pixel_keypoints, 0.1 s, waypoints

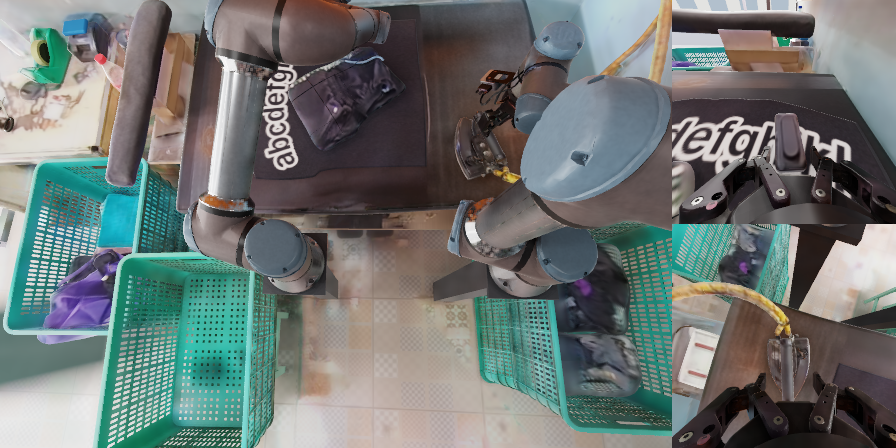R 432 -253 942, 8 26 96, -96 29 0, 76. L -164 -603 1221, -61 18 78, 3 -97 25, 66. Camera 1036, -8 -26 -96

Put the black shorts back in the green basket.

R681318500680349500644367500 L471206500453221501452256499
